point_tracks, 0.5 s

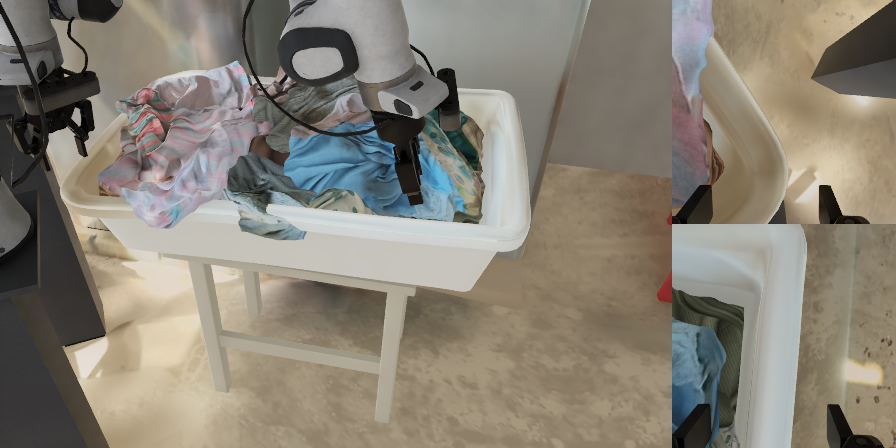R 133 -62 970, 29 72 63, -9 68 -73, 73. L -495 -118 1071, -1 81 58, -66 43 -61, 68. Camera 901, 1 -76 -65
0: (400.6, 126.4, 0.895)
1: (416.1, 169.4, 1.004)
2: (416.7, 204.8, 0.937)
10: (45.9, 97.4, 1.001)
11: (41.1, 168.3, 1.044)
12: (86.6, 150.7, 1.098)

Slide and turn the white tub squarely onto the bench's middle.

0: (395.1, 126.8, 0.894)
1: (410.6, 171.4, 1.003)
2: (408.8, 206.2, 0.934)
10: (45.0, 101.6, 1.007)
11: (39.9, 170.6, 1.055)
12: (84.4, 152.5, 1.108)
